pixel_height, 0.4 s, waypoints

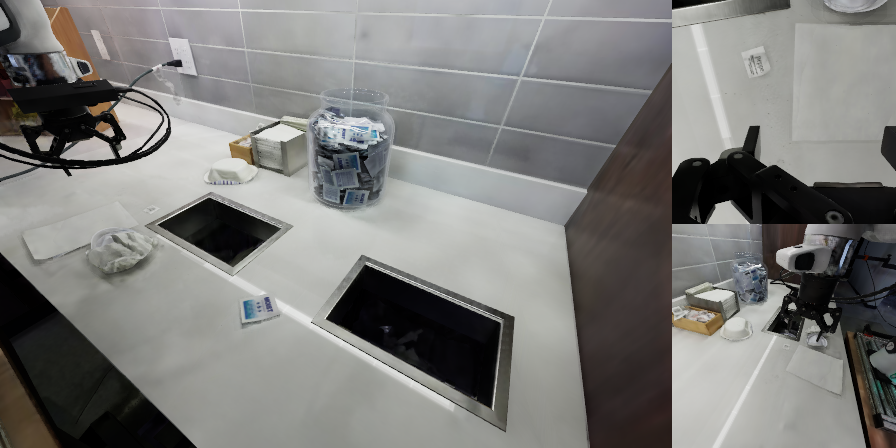R -517 278 547, 1 100 0, -65 1 -76, 88. Camera 400, 2 61 79, 100 -3 0

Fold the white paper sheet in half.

R093168125500500501500
